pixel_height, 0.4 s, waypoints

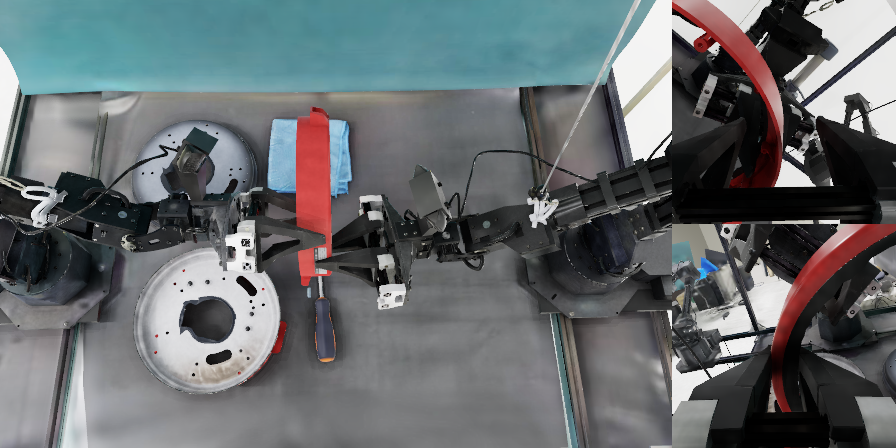R -11 678 202, -99 -4 -15, -15 26 95, 14. L -20 627 226, 100 3 3, 4 -73 -69, 55. Camera 958, 1 94 34, 100 -1 0

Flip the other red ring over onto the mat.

R323257280500500500486 L316227332499500500460
